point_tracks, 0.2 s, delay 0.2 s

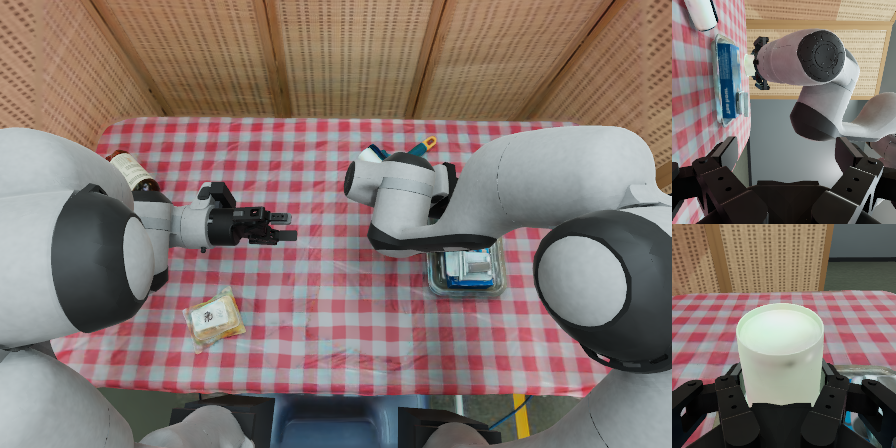R 322 -27 843, 91 19 38, -3 93 -38, 58. L -89 7 739, 100 1 -3, -2 -38 -93, 85. Camera 878, -1 -37 -93
0: (435.7, 201.1, 0.797)
1: (476.5, 196.8, 0.858)
2: (480.4, 228.3, 0.828)
10: (231.0, 227.2, 0.742)
11: (287.3, 217.4, 0.690)
12: (294.4, 236.8, 0.787)

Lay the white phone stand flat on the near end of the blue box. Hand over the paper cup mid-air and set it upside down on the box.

0: (430.8, 199.9, 0.806)
1: (471.9, 194.5, 0.865)
2: (476.1, 225.6, 0.836)
10: (231.1, 227.2, 0.742)
11: (287.4, 217.4, 0.690)
12: (294.5, 236.8, 0.787)
